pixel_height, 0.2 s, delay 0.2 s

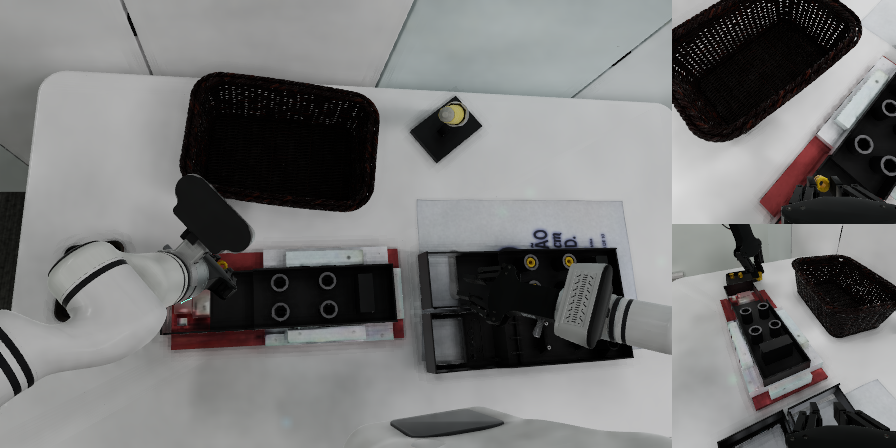R 306 749 79, -66 71 25, 36 0 93, 15. L -65 748 102, 19 96 20, 71 0 -71, 15. Camera 858, 13 97 22, 99 -14 0

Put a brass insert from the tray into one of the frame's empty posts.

R468287109500500500501 L259271109500524500485
